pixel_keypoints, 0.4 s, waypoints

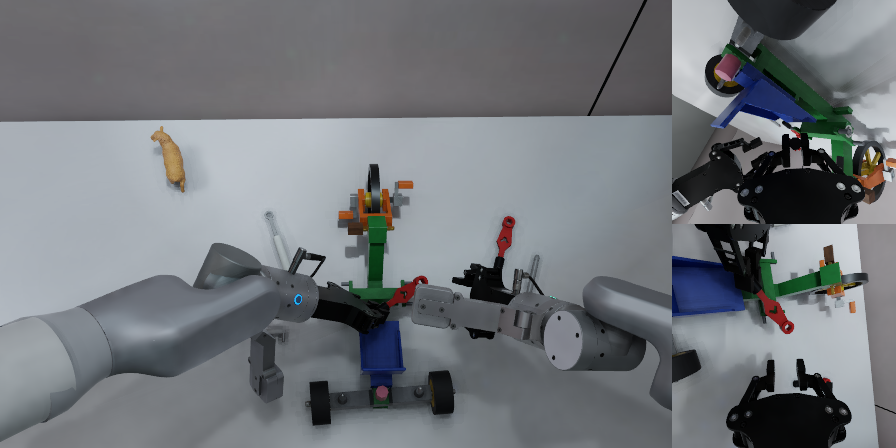R 163 91 1012, -38 -9 92, 11 -99 -6, 26. L 50 115 1021, 67 20 72, -60 -43 68, 12. Camera 1052, 0 -44 -90

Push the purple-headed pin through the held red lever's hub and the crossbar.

R687697513628658510650610508 L475614500533625496543637504
